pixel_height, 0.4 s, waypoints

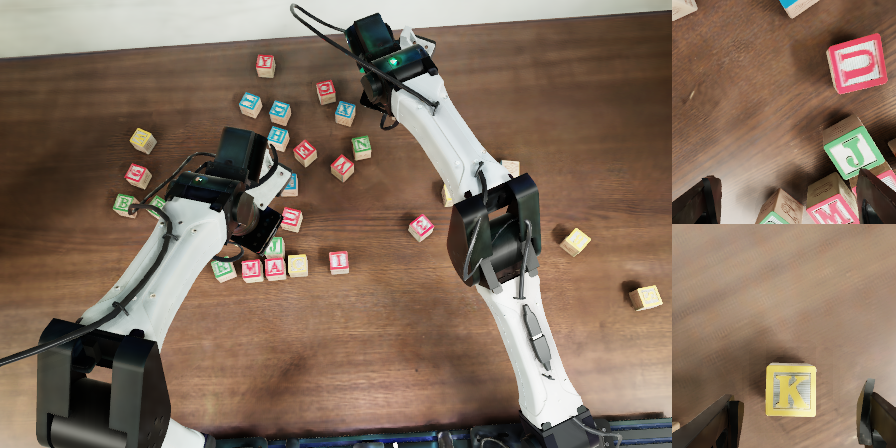R 88 835 527, 20 88 44, 92 -1 -40, 59. L -166 814 295, -5 97 25, 87 17 -47, 65. Camera 902, -3 94 34, 100 4 0

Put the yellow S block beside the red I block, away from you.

R404099067500500500499 L238202103493545506501
